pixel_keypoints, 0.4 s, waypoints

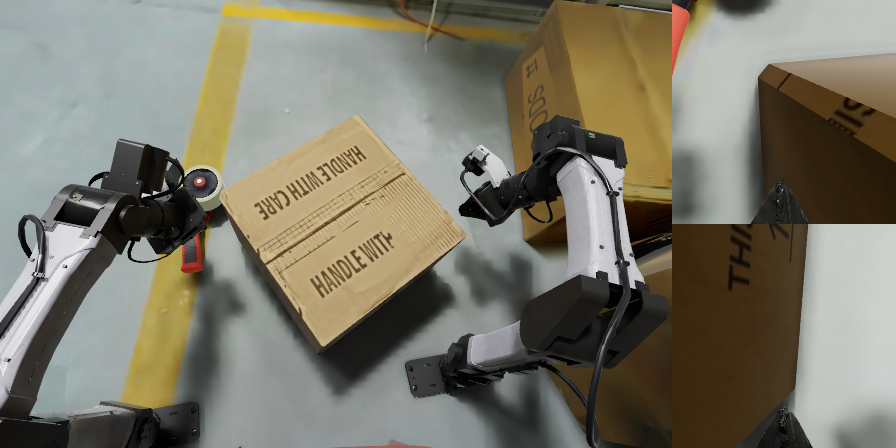R 253 -26 725, -52 26 81, 69 -43 58, 0. L -248 1 681, 20 7 98, 78 -61 -11, 0. Camera 822, 8 -39 -92

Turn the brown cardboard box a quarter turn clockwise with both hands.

R682456507621490499626483500 L331488501379496498372506498
